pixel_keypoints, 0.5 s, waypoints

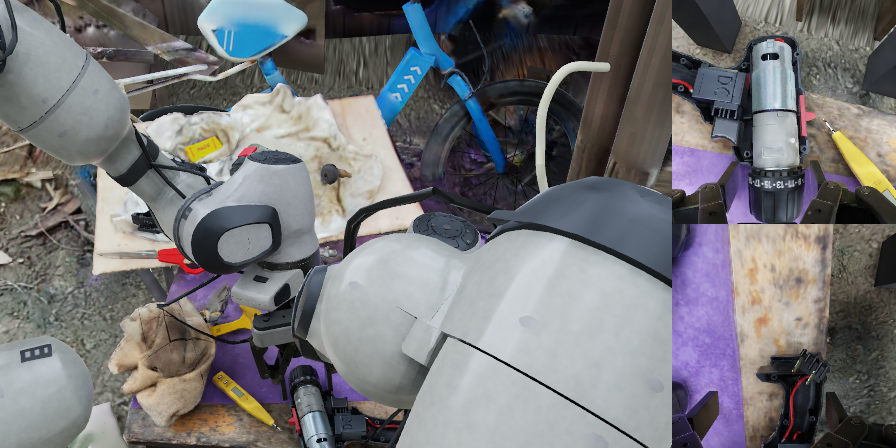R 97 246 1003, -4 69 72, 2 72 -69, 88. L -42 237 1057, 8 91 40, -97 16 -16, 62. Camera 913, 0 -74 -68

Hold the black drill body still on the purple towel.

R591679475579709476589810476 L451574475434694478487677477
